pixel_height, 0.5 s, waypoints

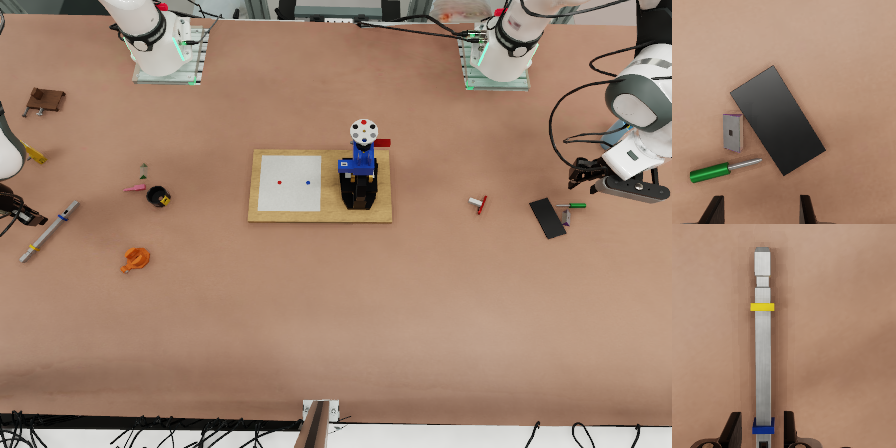R -755 865 310, -1 100 1, -84 -2 54, 29. L 601 803 368, -1 100 0, -97 -1 26, 50. Camera 936, 0 95 32, 100 0 0

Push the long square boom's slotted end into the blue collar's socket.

R053225019499500500501 L583187133500500500499
